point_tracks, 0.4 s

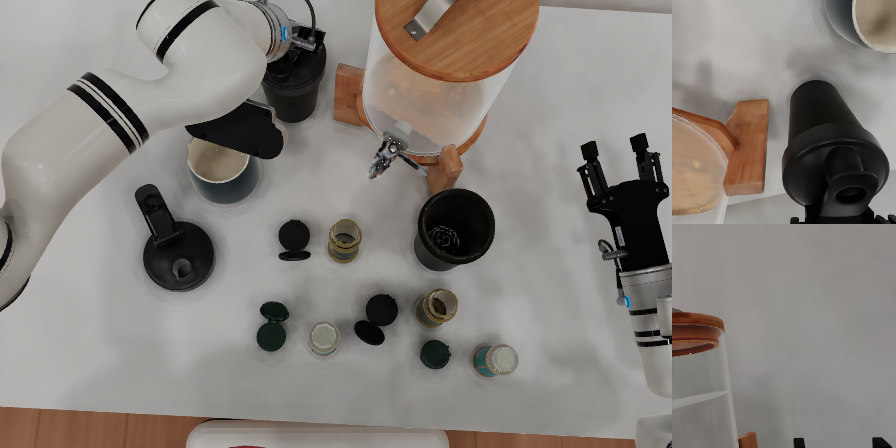R 317 -82 758, -20 -97 12, 95 -16 25, 59. L -49 -227 781, 16 -30 94, -94 -33 6, 38. Camera 865, 3 -24 -97
0: (642.8, 255.1, 0.744)
1: (585.7, 156.4, 0.748)
2: (645.5, 146.7, 0.768)
10: (267.7, 32.6, 0.668)
11: (270.5, 21.8, 0.782)
12: (317.4, 37.3, 0.779)

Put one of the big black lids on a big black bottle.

10: (267.6, 32.9, 0.667)
11: (264.5, 20.5, 0.782)
12: (322.2, 39.8, 0.778)
